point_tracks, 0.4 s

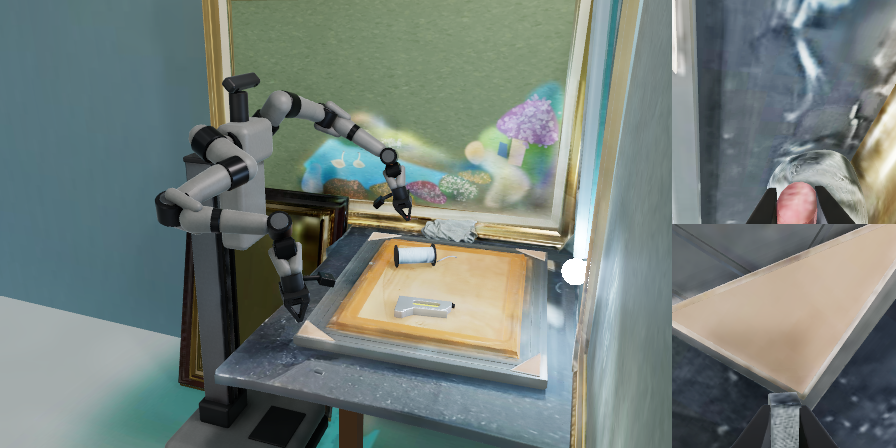R -97 246 1561, 14 91 38, 24 34 -91, 10. L 274 -26 2262, 32 86 40, 11 -45 88, 13. Camera 847, 0 -94 -34
0: (291.4, 277.1, 1.515)
1: (298.2, 314.3, 1.574)
2: (300.2, 319.9, 1.547)
10: (398.8, 189.6, 2.214)
11: (407.6, 215.3, 2.277)
12: (407.5, 219.1, 2.247)

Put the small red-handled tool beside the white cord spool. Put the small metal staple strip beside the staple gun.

0: (326.4, 266.6, 1.541)
1: (332.6, 303.9, 1.598)
2: (335.5, 308.1, 1.576)
10: (397.7, 195.9, 2.132)
11: (406.9, 223.8, 2.186)
12: (406.7, 226.9, 2.161)
